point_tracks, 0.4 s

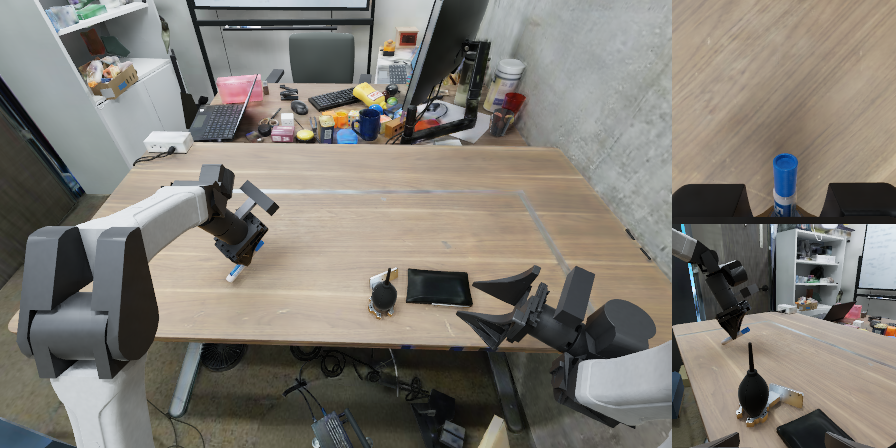R 250 142 583, -79 -44 42, 61 -57 54, 74. L -213 84 728, 26 38 89, 71 55 -44, 15. Camera 633, 0 -69 -72
0: (540.6, 339.6, 0.533)
1: (461.3, 319.7, 0.558)
2: (480.6, 283.6, 0.609)
10: (211.9, 243.4, 0.622)
11: (248.1, 264.8, 0.721)
12: (239.4, 255.8, 0.736)

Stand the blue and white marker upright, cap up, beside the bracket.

0: (540.6, 339.5, 0.533)
1: (461.4, 319.6, 0.558)
2: (480.6, 283.5, 0.609)
10: (227.2, 237.2, 0.611)
11: (273.9, 238.5, 0.708)
12: (268.5, 233.4, 0.717)
